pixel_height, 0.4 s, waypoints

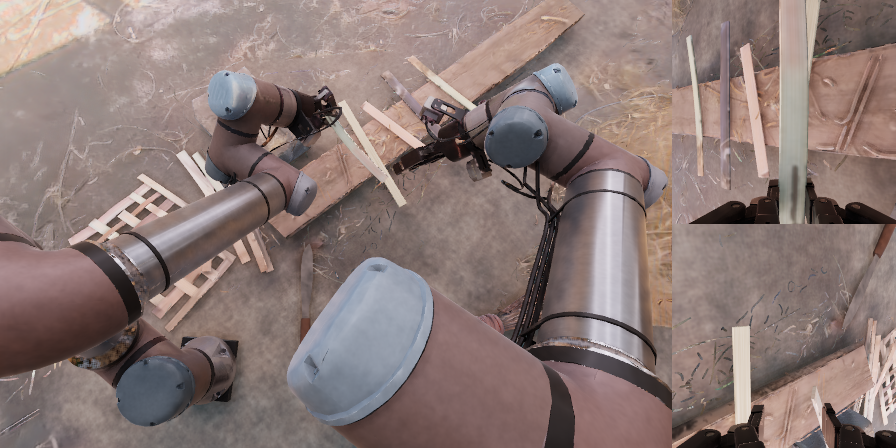R 132 664 303, -62 78 -4, -70 -58 -40, 49. L -38 679 441, 51 78 36, -64 62 -45, 22. Camera 837, -4 97 25, 100 4 0

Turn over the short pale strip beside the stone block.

R394178102538507444499 L332134073458500558478
